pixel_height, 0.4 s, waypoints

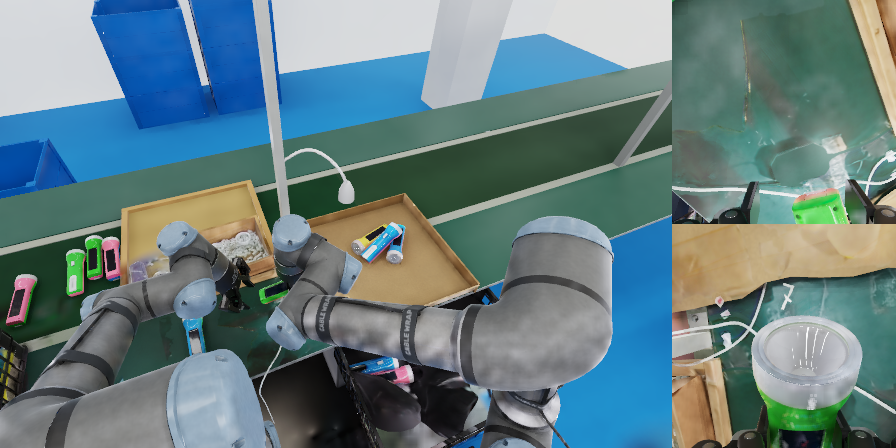R -111 813 556, -9 96 25, 27 26 -93, 42. L -227 828 530, 29 94 16, 10 -20 97, 60. Camera 962, 1 72 70, 100 -1 0

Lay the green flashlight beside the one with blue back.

R291285149500500500459 L268286171505465480500
